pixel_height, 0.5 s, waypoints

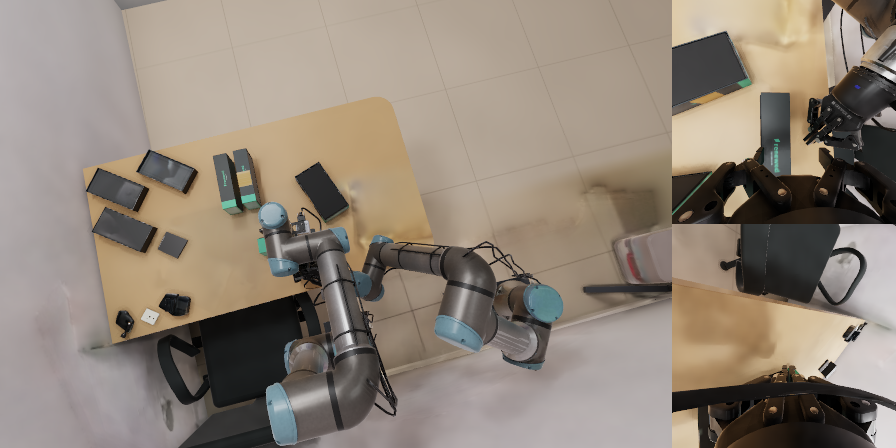R -149 1392 98, -76 61 22, -63 -61 -47, 6. L -158 1316 164, 2 99 -15, 17 -15 -97, 87. Camera 1441, 0 98 18, 100 0 0

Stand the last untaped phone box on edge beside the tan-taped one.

R293268049500499500499 L287239121517500503501
